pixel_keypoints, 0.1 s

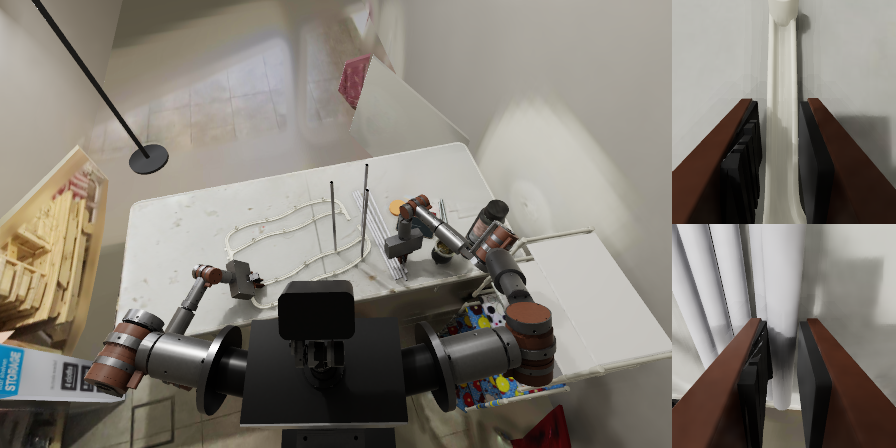R 274 147 1447, 9 67 73, 94 -30 16, 12. L -314 244 1434, 56 27 79, 31 81 -50, 15. Camera 1366, -3 -52 -85

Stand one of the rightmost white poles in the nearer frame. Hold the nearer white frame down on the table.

R566529491561554496565553494 L402582500425592502424585498
